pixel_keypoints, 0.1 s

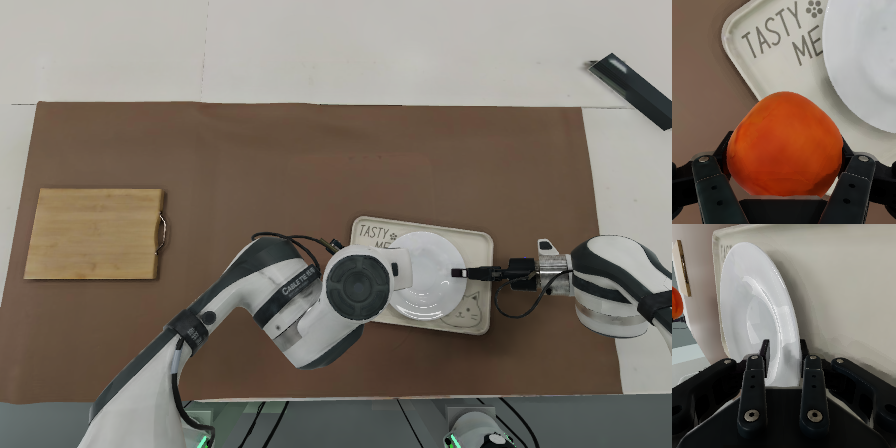R 315 126 721, -81 8 58, 58 12 80, 31. L 47 90 639, 7 7 100, 76 64 -10, 71. Camera 757, 2 -15 -99

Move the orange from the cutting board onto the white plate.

R685580481626577481632576489 L561573500561577503544553497
